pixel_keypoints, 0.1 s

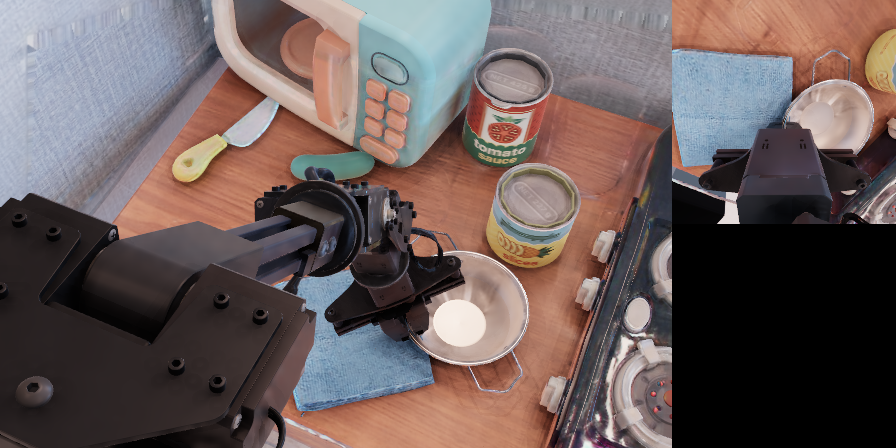R 52 70 621, 24 47 85, 92 -39 -5, 7. Camera 585, 0 -56 -83

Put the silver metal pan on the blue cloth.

R539535499559652498584637499
